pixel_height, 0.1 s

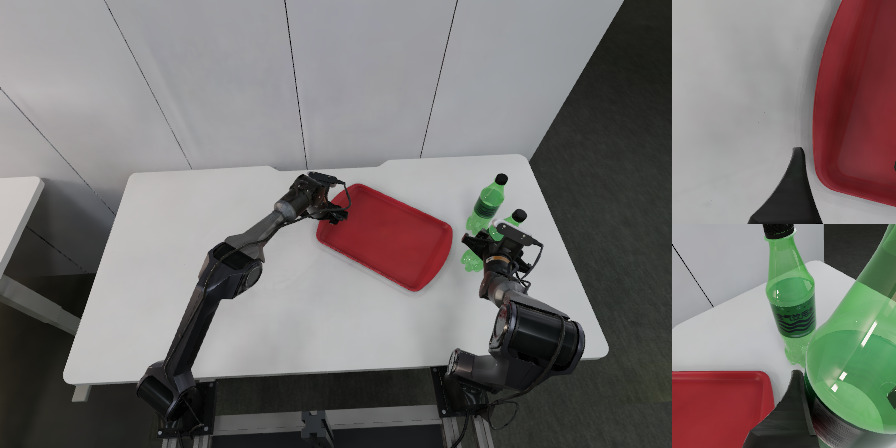R 383 813 480, 31 49 81, 88 17 -44, 60. L -57 906 619, 9 95 31, 96 1 -29, 66. Camera 987, -2 84 55, 100 2 0

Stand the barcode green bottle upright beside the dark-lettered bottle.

R506236166502502484460 L323216082500500500499
